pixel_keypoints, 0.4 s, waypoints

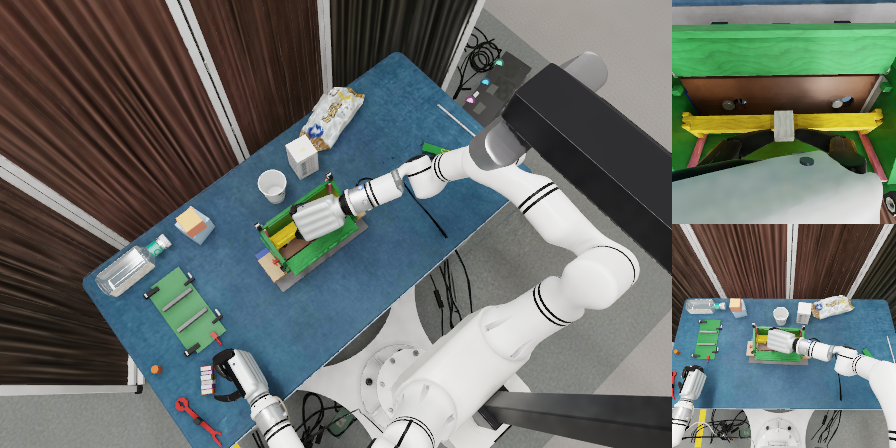R -71 -5 1132, -27 0 96, -79 57 -23, 18, tips -9 79 128, -8 121 133, -15 88 81, -33 87 76, -52 92 73. L -271 347 1049, -86 28 43, -13 -93 33, 74, tips -7 53 139, -7 143 147, 6 89 89, 23 90 84, 42 97 82. Camera 1201, 0 -33 -94

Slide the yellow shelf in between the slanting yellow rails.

R483496501480488503462507499t500496501i500504501 L423716500381694501383763499t500501500i500499500m500500500l500500500
